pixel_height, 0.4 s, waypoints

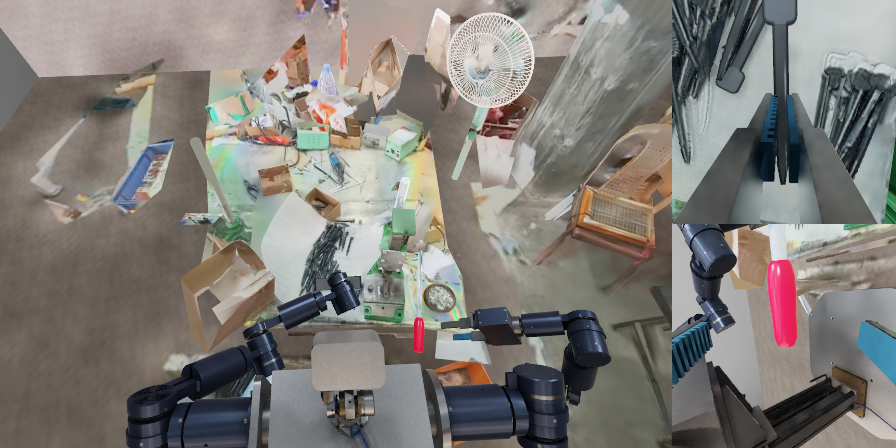R 302 990 311, -84 53 9, 53 85 -6, 91. L -12 1275 574, 0 94 34, 100 -2 5, 6. Camera 1323, -1 83 56, 100 2 0

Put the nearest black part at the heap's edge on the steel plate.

R452331332500500500501 L354284098498529482498
